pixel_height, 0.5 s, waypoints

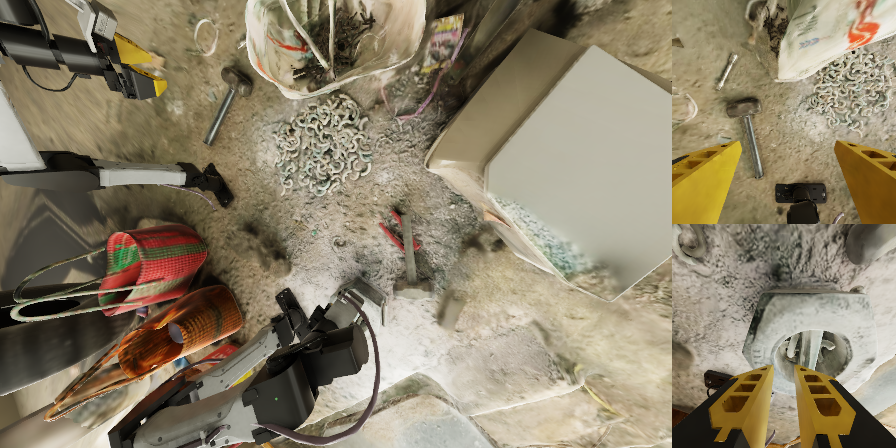R -170 466 -241, -3 100 -2, 86 2 -51, 20. L -573 268 360, 38 87 31, 61 1 -79, 94. Camera 573, -37 93 -1, 93 37 0

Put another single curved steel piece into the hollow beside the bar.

R331269124501522496526 L152069305500500500501
